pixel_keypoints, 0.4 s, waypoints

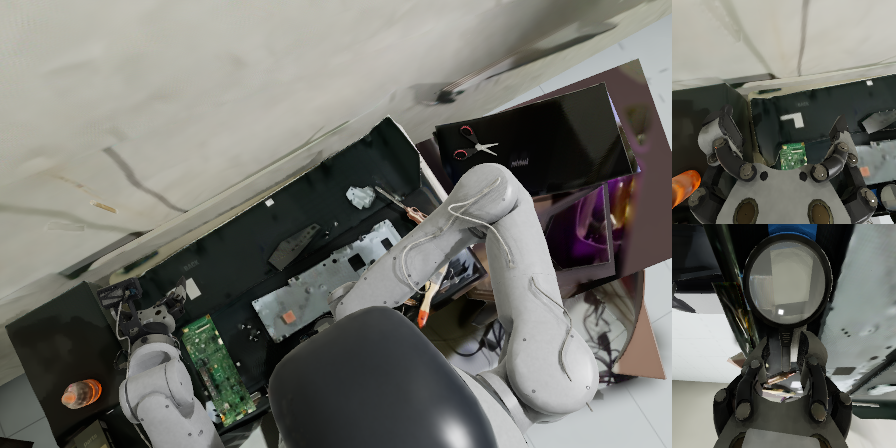R 37 217 1226, 0 23 97, -50 -84 20, 38. L -366 131 1073, -30 -58 75, 92 -37 9, 121. Camera 1251, 0 -23 -97

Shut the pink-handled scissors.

R518636489524661490509623491
